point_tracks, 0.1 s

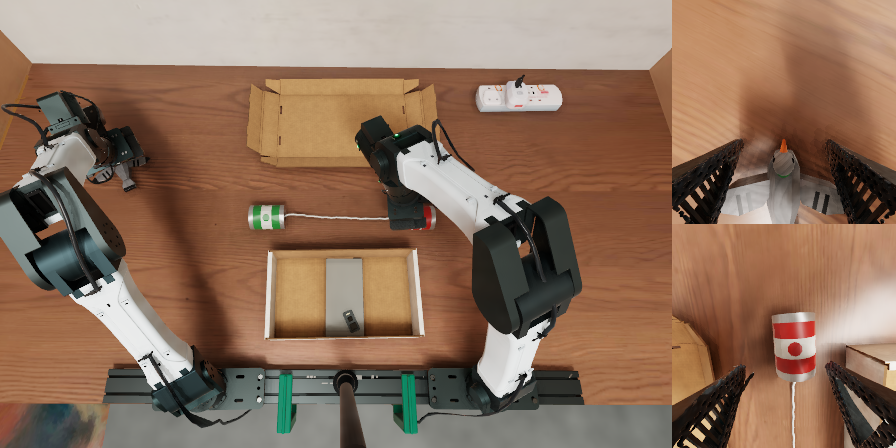R 155 -37 777, 30 25 92, 1 97 -26, 85. L -508 -161 856, -26 -14 96, 88 -44 18, 89. Camera 790, 1 -32 -95
0: (402.6, 186.6, 0.666)
1: (408.7, 182.6, 0.791)
2: (411.6, 230.4, 0.764)
10: (96.6, 151.3, 0.741)
11: (138.2, 144.2, 0.866)
12: (91.4, 163.5, 0.846)

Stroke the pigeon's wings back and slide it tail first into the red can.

0: (401.8, 189.2, 0.673)
1: (408.4, 186.1, 0.798)
2: (411.6, 233.7, 0.767)
10: (100.6, 153.7, 0.753)
11: (141.6, 147.3, 0.878)
12: (95.4, 166.5, 0.858)
